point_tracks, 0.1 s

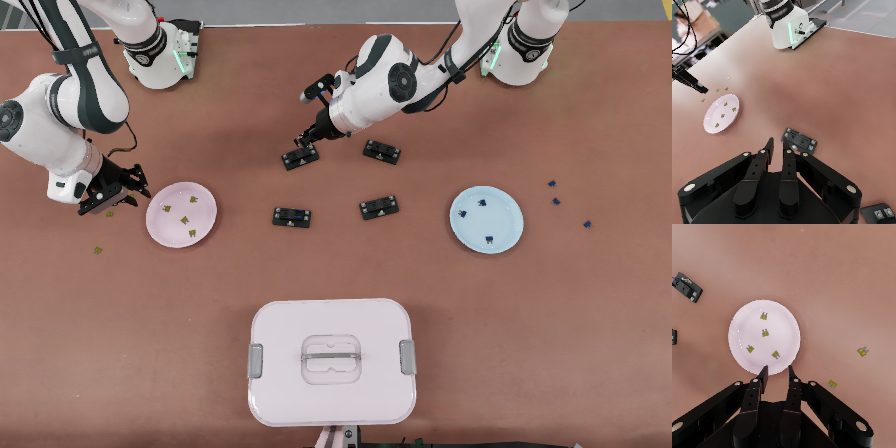R -483 -66 1030, 21 32 93, -84 54 1, 35. L -84 -209 1035, -59 13 80, 59 -61 53, 18. Camera 1034, -2 -35 -94
0: (104.2, 176.7, 0.919)
1: (148.8, 191.2, 1.030)
2: (130.1, 203.2, 1.031)
10: (330.0, 123.9, 0.939)
11: (306.8, 135.6, 1.045)
12: (297.0, 143.3, 1.025)

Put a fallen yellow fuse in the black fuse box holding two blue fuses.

0: (89.4, 175.9, 0.925)
1: (133.3, 192.2, 1.037)
2: (113.5, 202.4, 1.036)
10: (326.8, 120.5, 0.934)
11: (304.4, 135.2, 1.041)
12: (293.9, 141.5, 1.019)
